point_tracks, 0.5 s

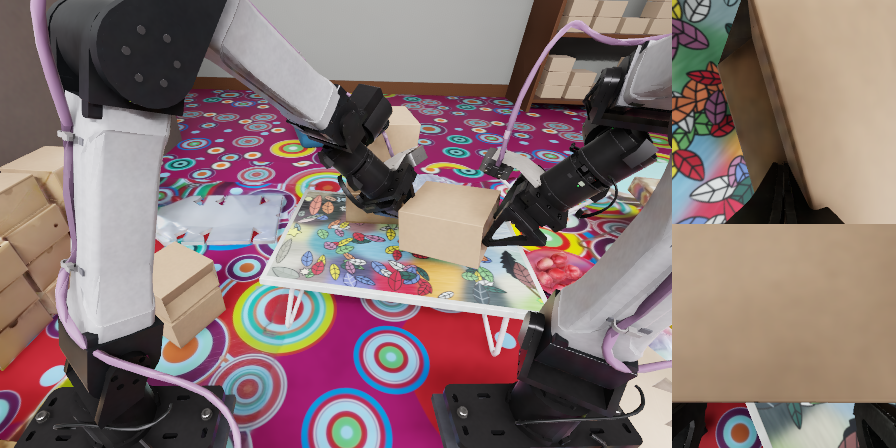R 247 4 510, -48 51 71, 55 -46 70, 74. L 135 -14 573, 73 57 39, 52 -9 -85, 0. Camera 623, 2 -82 -57
0: (575.3, 179.6, 0.424)
1: (490.4, 242.0, 0.477)
2: (503.2, 213.3, 0.542)
10: (366.3, 172.3, 0.526)
11: (418.8, 215.4, 0.564)
12: (410.4, 216.6, 0.581)

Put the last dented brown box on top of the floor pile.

0: (499.0, 154.1, 0.437)
1: (421.8, 216.4, 0.482)
2: (436.5, 189.2, 0.552)
10: (306.0, 158.4, 0.488)
11: (368.8, 200.9, 0.530)
12: (361.2, 203.1, 0.546)
